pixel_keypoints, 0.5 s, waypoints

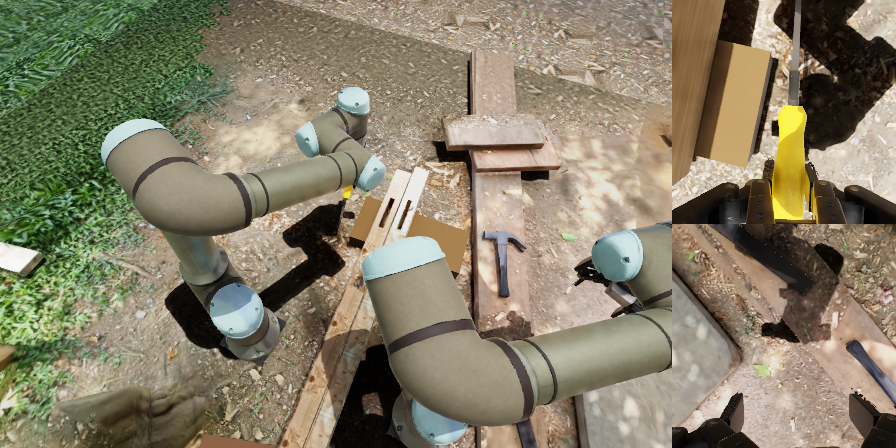R 582 166 840, 0 52 85, -65 -65 40, 87. L 42 -129 1141, 0 52 85, -98 -16 10, 27. Camera 1074, 0 -52 -85

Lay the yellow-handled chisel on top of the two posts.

R793578500781638499735584502 L511393435506434440513435442
